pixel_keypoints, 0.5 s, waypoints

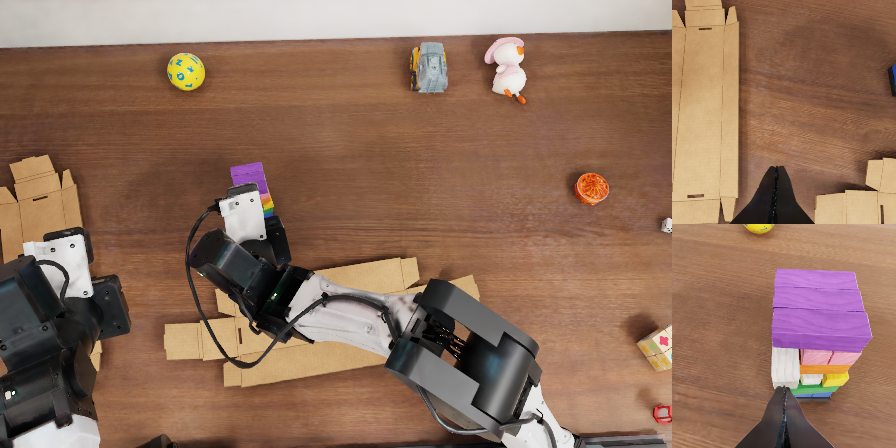R -136 -8 875, -23 -56 80, 96 -25 10, 0. L -303 79 730, -16 -31 94, 97 -22 9, 0. Camera 896, 0 -37 -93

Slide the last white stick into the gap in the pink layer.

R419556501404487501416482501 L236661500270590500255596500
